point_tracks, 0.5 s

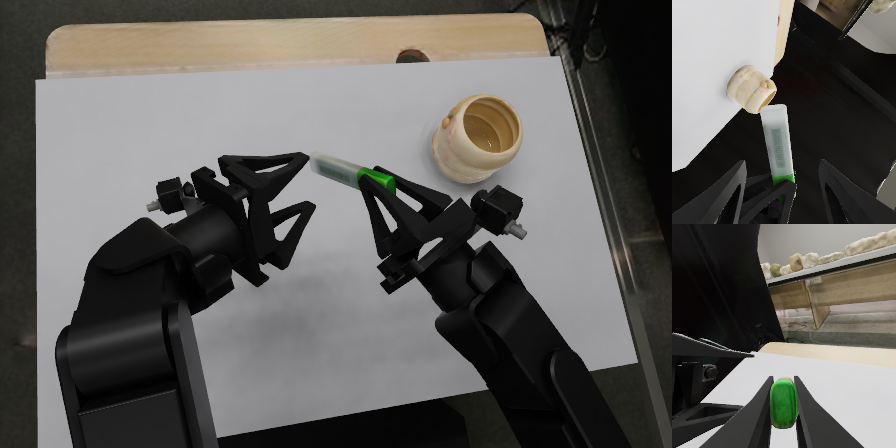R 37 -40 427, -63 -76 14, 70 -49 52, 15. L -35 -37 439, 68 -50 53, -8 -78 -63, 55. Base. Camera 609, 14 -22 -97
0: (459.2, 280.6, 0.411)
1: (362.9, 190.6, 0.418)
2: (386.9, 174.6, 0.436)
10: (195.8, 250.8, 0.375)
11: (294.7, 152.5, 0.416)
12: (304.4, 215.8, 0.462)
base: (0.000, 0.000, 0.000)

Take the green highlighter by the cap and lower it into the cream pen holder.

0: (532.6, 227.9, 0.389)
1: (426.5, 145.8, 0.424)
2: (440.2, 137.0, 0.433)
10: (134.1, 278.7, 0.352)
11: (243.6, 170.1, 0.393)
12: (259.5, 235.7, 0.441)
